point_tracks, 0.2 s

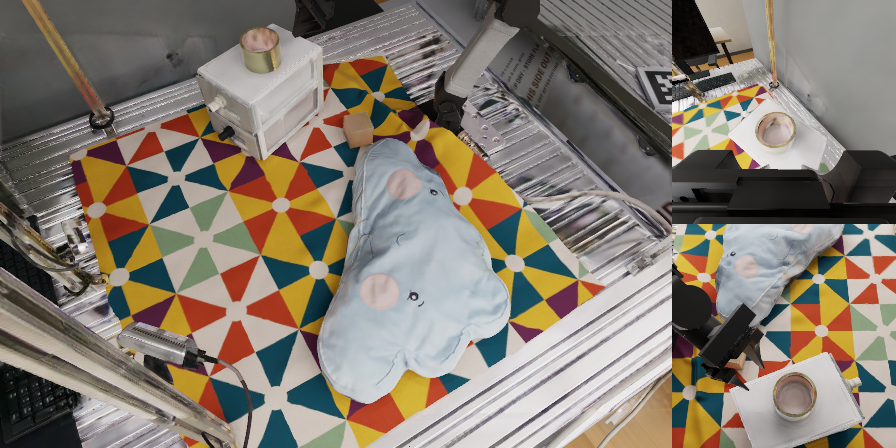R -77 -420 926, -83 22 51, 7 -87 49, 48. Camera 869, 1 -50 -87
0: (347.6, -2.0, 0.865)
1: (297.6, 35.8, 0.910)
2: (301.2, 15.1, 0.943)

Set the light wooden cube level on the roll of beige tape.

0: (364.7, 9.4, 0.873)
1: (318.3, 53.8, 0.914)
2: (317.4, 30.6, 0.952)
